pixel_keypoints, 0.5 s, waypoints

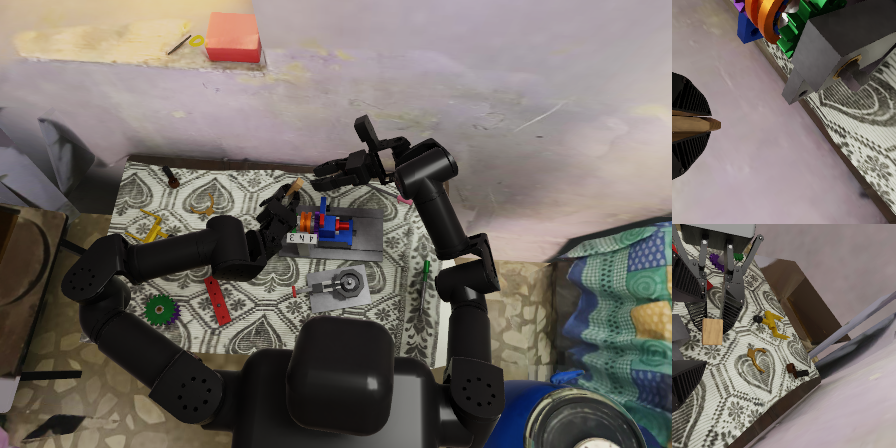R -51 -116 1097, -91 19 36, 15 -65 74, 46. L -121 -86 1128, 19 -61 77, -75 -59 -29, 12. Camera 1243, 1 -32 -95

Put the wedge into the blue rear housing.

R515421508470446512475428507 L441492500452448502457455498
